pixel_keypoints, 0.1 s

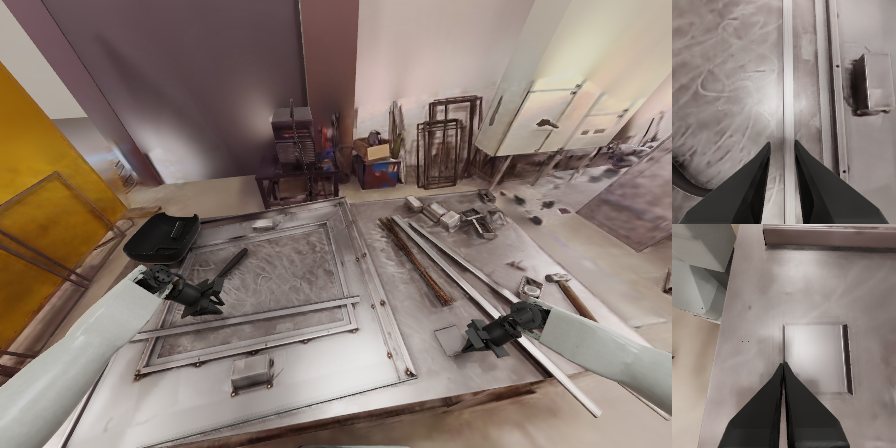R 400 388 653, -50 72 48, -24 -65 72, 2. L -374 271 685, 48 60 64, 16 66 -74, 28. Base. Camera 750, -1 -74 -67

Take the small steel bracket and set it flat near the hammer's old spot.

R663660500631691505628684495 L350603500383638495386613505 B500500500
